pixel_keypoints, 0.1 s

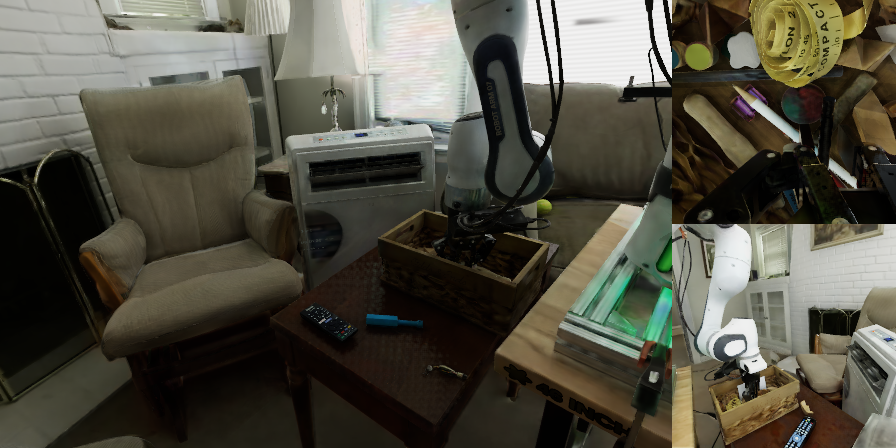R 279 111 819, 8 90 43, -99 11 -4, 22. Camera 512, -7 -90 -43

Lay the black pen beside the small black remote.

R628502500634572500614575500
